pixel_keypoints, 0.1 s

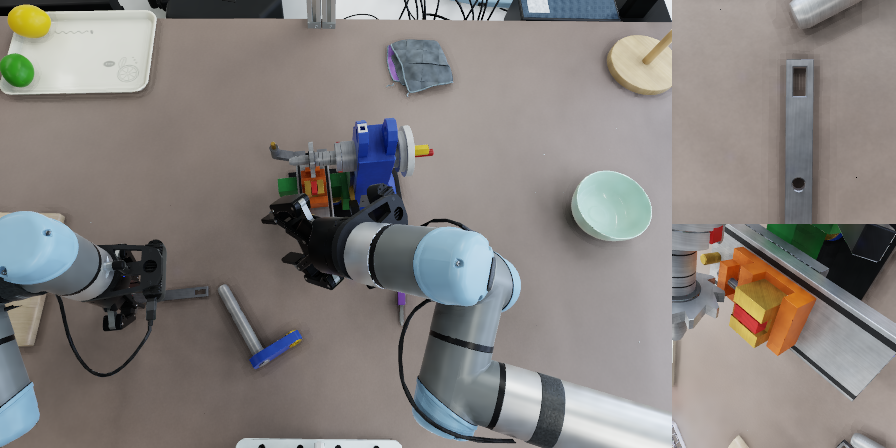R -86 21 650, -67 -5 74, 36 85 39, 68. L -344 124 746, -4 34 94, 11 94 -34, 34. Camera 774, 1 -34 -94

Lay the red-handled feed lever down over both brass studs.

R496531500432486502454555499 L280586518309633514310584516
